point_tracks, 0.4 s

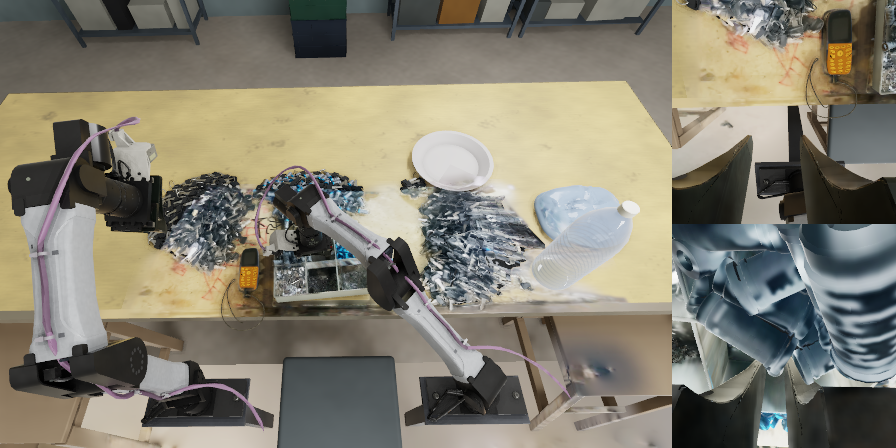R -29 78 978, -1 54 84, -21 -82 52, 14. L -357 3 688, 3 8 100, 100 1 -3, 35. Camera 895, -2 -53 -85
0: (324.5, 229.3, 0.876)
1: (326.6, 257.2, 0.969)
2: (324.3, 246.7, 0.986)
10: (113.4, 220.1, 0.568)
11: (167.4, 225.8, 0.687)
12: (139.8, 225.5, 0.688)

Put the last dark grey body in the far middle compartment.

0: (325.1, 226.4, 0.864)
1: (324.5, 252.9, 0.959)
2: (323.3, 246.6, 0.970)
10: (113.4, 220.1, 0.568)
11: (167.6, 225.7, 0.687)
12: (139.7, 225.4, 0.689)
